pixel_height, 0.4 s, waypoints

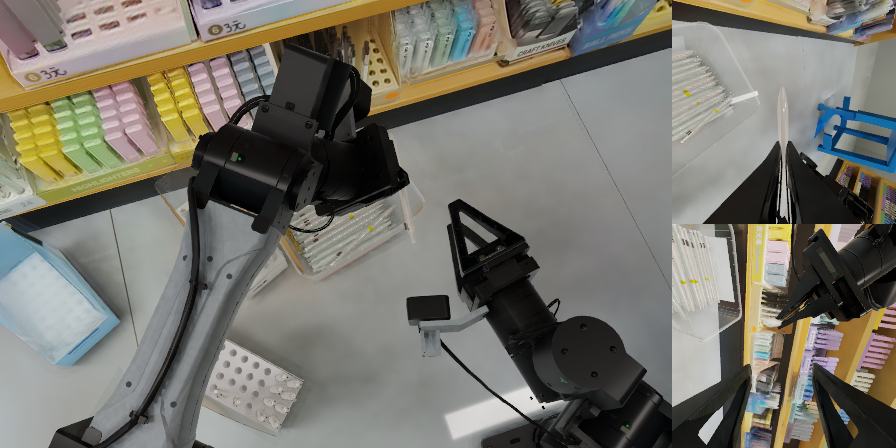R 134 541 176, -44 10 89, -18 -98 2, 65. L 69 551 234, 67 71 21, 71 -70 9, 8. Camera 792, 0 95 31, 100 0 0

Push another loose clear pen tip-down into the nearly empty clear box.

R459224251500500500501 L429177257495498488492
